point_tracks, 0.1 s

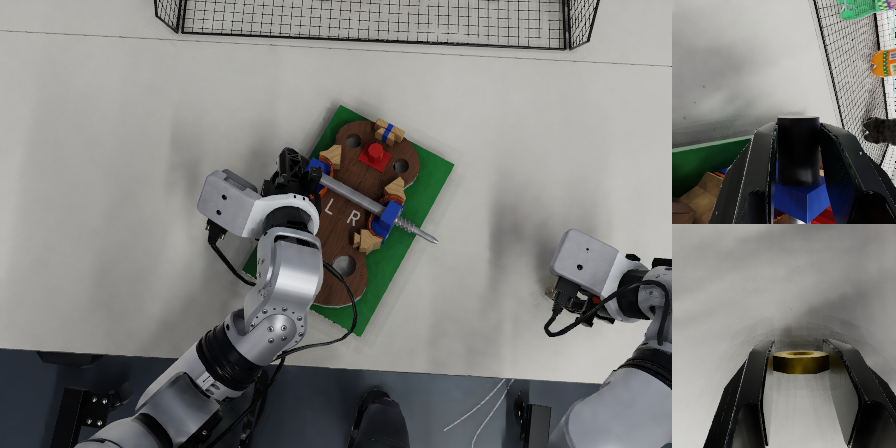R 255 67 813, -45 -3 89, 45 -87 20, 28. L -54 -66 779, -7 -65 76, 36 -73 -59, 22. Camera 823, 0 -23 -97
0: (647.4, 295.0, 0.706)
1: (550.9, 301.6, 0.808)
2: (566.9, 264.6, 0.818)
10: (288.2, 236.4, 0.688)
11: (292.3, 148.9, 0.766)
12: (280.3, 178.5, 0.791)

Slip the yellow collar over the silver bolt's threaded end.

0: (650.9, 291.2, 0.683)
1: (553.5, 293.2, 0.787)
2: (566.3, 264.4, 0.794)
10: (288.1, 236.3, 0.688)
11: (290.5, 152.9, 0.770)
12: (281.7, 174.5, 0.788)
